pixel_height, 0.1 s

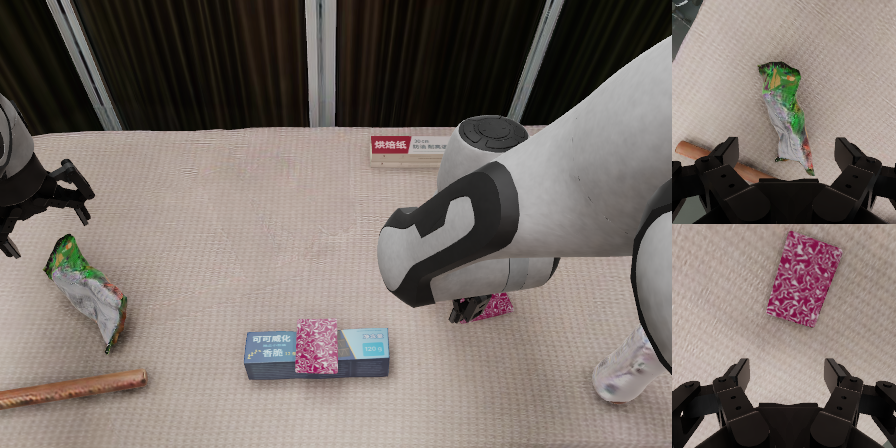R 155 755 406, -2 100 -3, 53 -2 -85, 67. L -378 645 437, 0 100 0, 82 0 57, 85. Camera 821, 0 82 58, 100 0 0

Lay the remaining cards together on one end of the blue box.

R473289053502525498500 L049234176500500500501
